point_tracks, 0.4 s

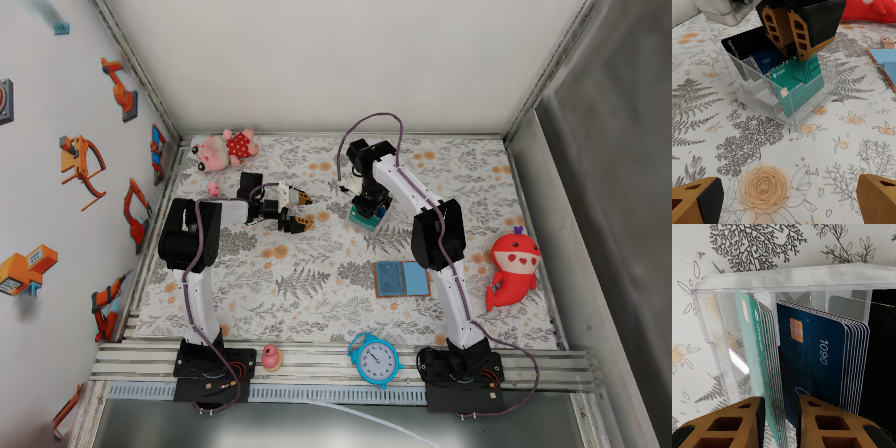R 98 -35 1028, 1 50 86, 61 -69 39, 15. L -79 -35 1030, 96 6 26, 8 86 -50, 66. Camera 946, -1 -48 -87
0: (372.6, 187.7, 0.924)
1: (366.1, 216.0, 1.021)
2: (372.9, 208.0, 1.035)
10: (267.8, 209.2, 0.999)
11: (309.9, 224.6, 1.009)
12: (308.6, 200.0, 1.051)

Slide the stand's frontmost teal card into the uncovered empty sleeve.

0: (365.9, 190.5, 0.919)
1: (360.1, 219.0, 1.015)
2: (367.0, 210.5, 1.030)
10: (267.9, 209.2, 0.999)
11: (309.9, 224.7, 1.008)
12: (308.7, 199.9, 1.051)
